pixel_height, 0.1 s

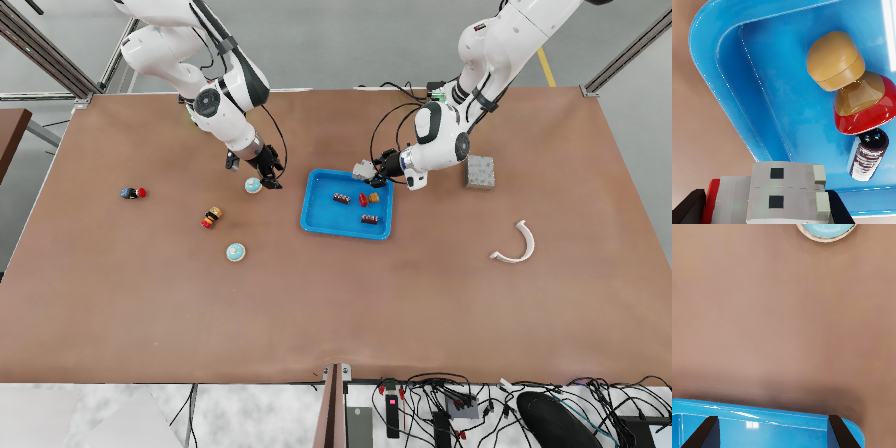R -207 802 448, 26 97 -2, -1 2 100, 70. L 113 837 488, -57 78 25, -37 3 -93, 77. Camera 948, -1 94 33, 100 1 0

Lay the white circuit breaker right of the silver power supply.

R250176138502499500501 L399162110494538495459
